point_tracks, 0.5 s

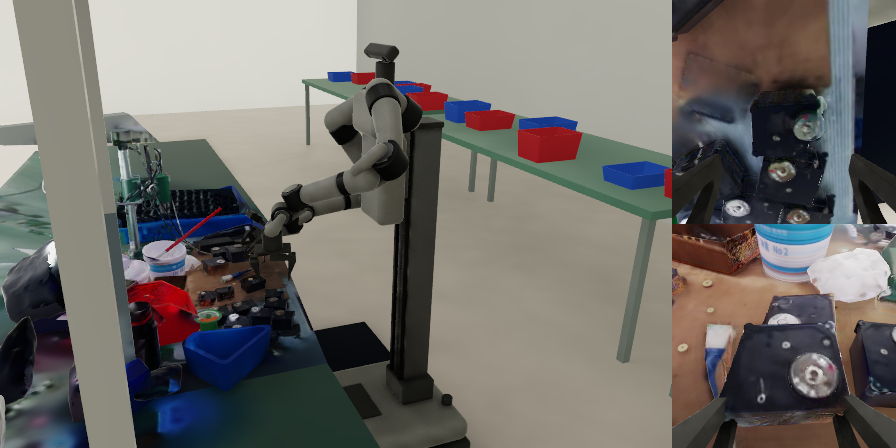R -303 93 1965, -78 56 -29, -51 -29 81, 58. L -176 150 1714, 1 94 34, 100 -4 8, 81. Base. Camera 814, 0 -94 -34
0: (272.8, 231.8, 1.999)
1: (247.7, 256.5, 1.933)
2: (238.5, 248.6, 1.996)
10: (272.1, 237.5, 1.673)
11: (291.7, 276.0, 1.718)
12: (256.2, 277.6, 1.710)
base: (0.000, 0.000, 0.000)

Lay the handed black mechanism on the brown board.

0: (273.0, 233.1, 2.002)
1: (245.6, 255.7, 1.952)
2: (241.2, 251.9, 1.983)
10: (272.4, 240.1, 1.677)
11: (292.2, 278.4, 1.721)
12: (256.5, 280.1, 1.714)
